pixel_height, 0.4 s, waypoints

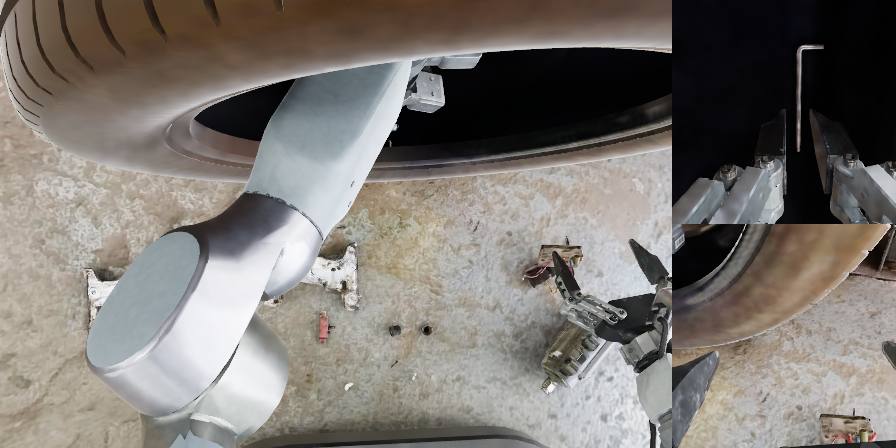R 413 635 5, -12 58 80, 99 2 14, 101. L 169 788 169, 8 98 -18, 6 -19 -98, 16. Camera 849, 16 99 4, 99 -16 0

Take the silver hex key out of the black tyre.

L365139033500500500497
